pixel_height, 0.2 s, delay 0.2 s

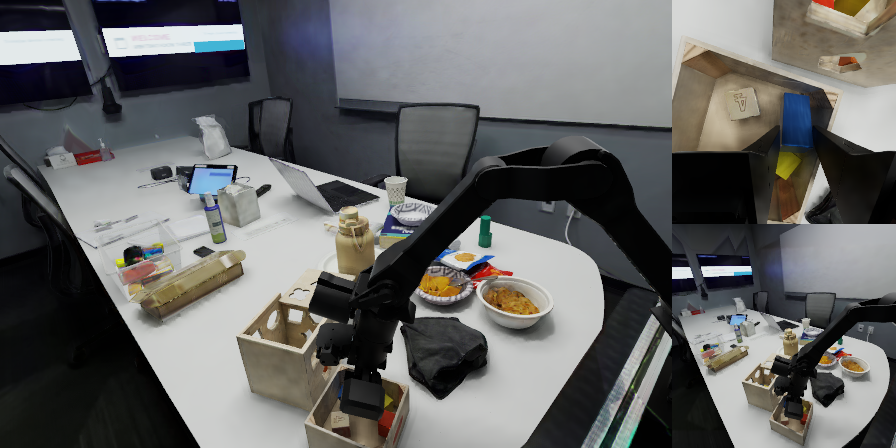R -9 515 456, -24 96 16, 17 -12 98, 28. Camera 575, -4 42 91, 100 10 0

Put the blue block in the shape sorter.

R361386058499500499508
